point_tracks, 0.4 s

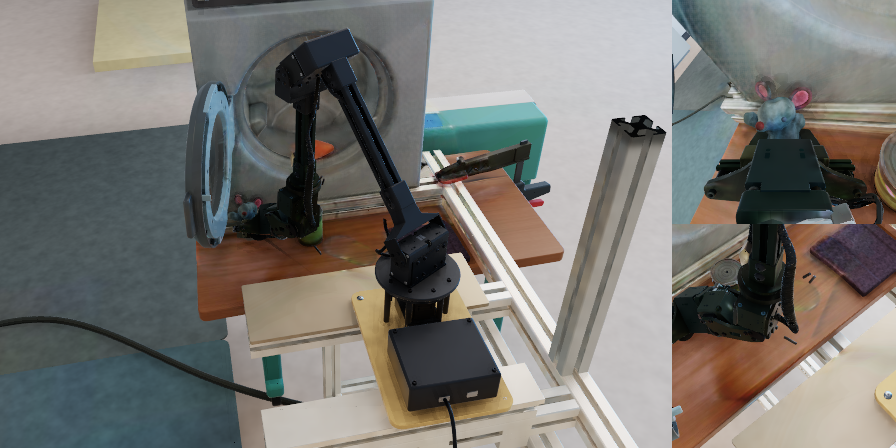R -139 11 1119, -57 5 82, 82 0 57, 27. Camera 716, -1 -79 -61
0: (288.8, 226.8, 1.020)
1: (238.7, 230.5, 1.106)
2: (264.5, 230.4, 1.132)

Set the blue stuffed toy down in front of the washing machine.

0: (285.2, 227.7, 1.023)
1: (237.4, 230.8, 1.110)
2: (259.7, 230.6, 1.133)
